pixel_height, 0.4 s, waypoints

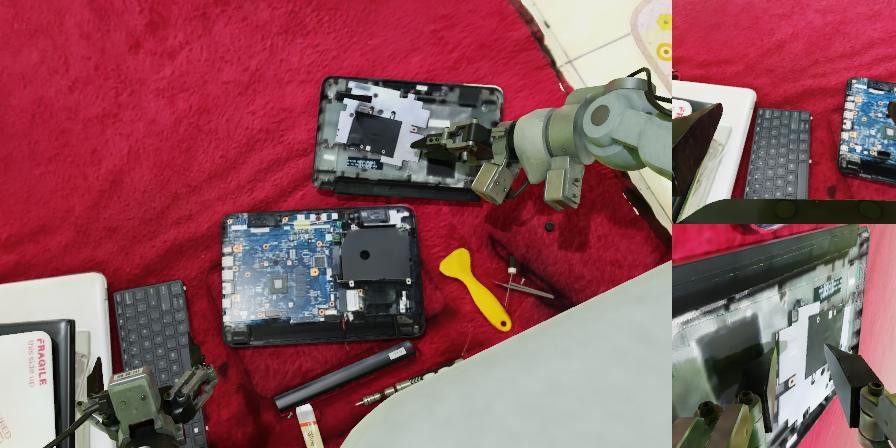R 125 1147 418, -75 64 16, -63 -77 12, 33. L -214 966 120, -22 58 78, 96 -1 28, 101. Camera 1192, 0 97 26, 100 0 0

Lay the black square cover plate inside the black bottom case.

R436149059499501499502
